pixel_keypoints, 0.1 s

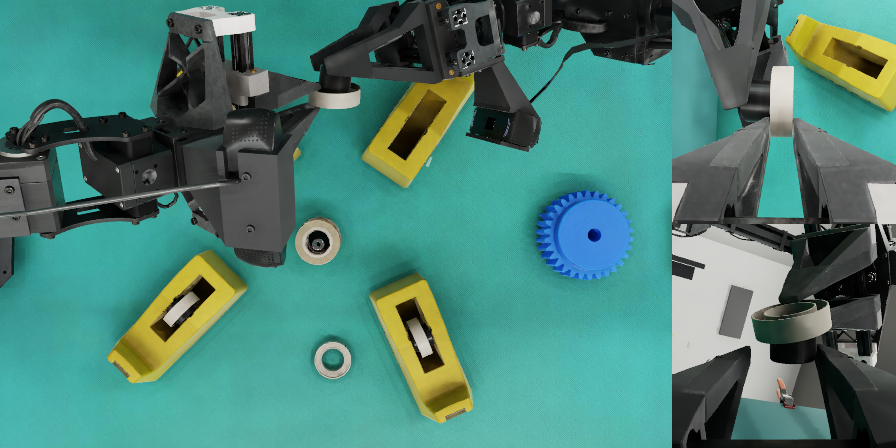R 3 -127 497, -90 36 -24, 35 27 -90, 36. L -26 -94 483, 68 -35 65, 0 88 47, 11. Camera 722, 0 -2 -100

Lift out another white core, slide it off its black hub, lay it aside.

R628196491485263489515269481 L335375491471332485470294495
